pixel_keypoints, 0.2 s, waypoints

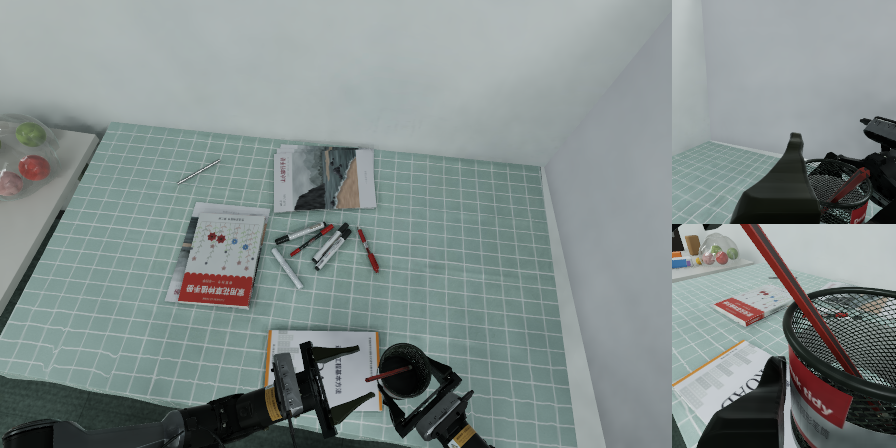R 121 275 740, -61 -58 54, 79 -53 31, 89. L 37 236 634, 94 -34 -1, 30 85 -44, 66. Camera 962, 2 -47 -88

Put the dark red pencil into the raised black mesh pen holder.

R614804500546745504583698497 L420766462502779431479669452
